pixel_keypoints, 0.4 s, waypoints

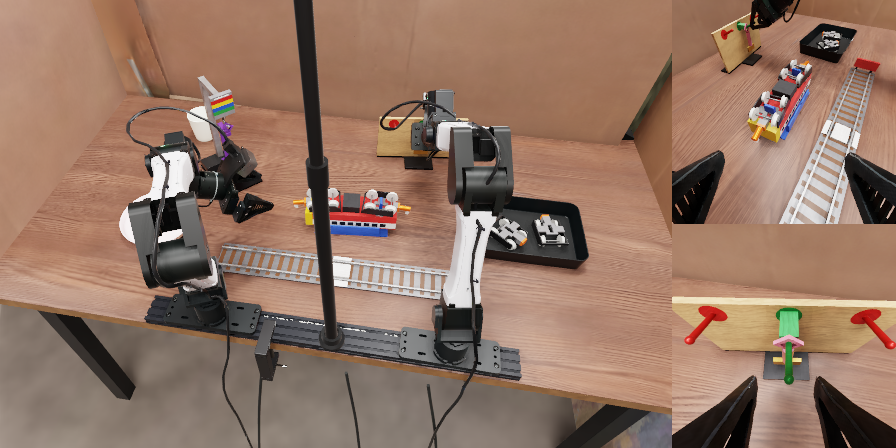R 234 -226 1233, 1 -16 99, 100 1 -1, 41. L -161 -72 1024, 83 6 56, 36 71 -60, 89. Camera 919, 0 -66 -75

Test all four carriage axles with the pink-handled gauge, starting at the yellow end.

R598374513580375512600377512 L372442500433479498420425502
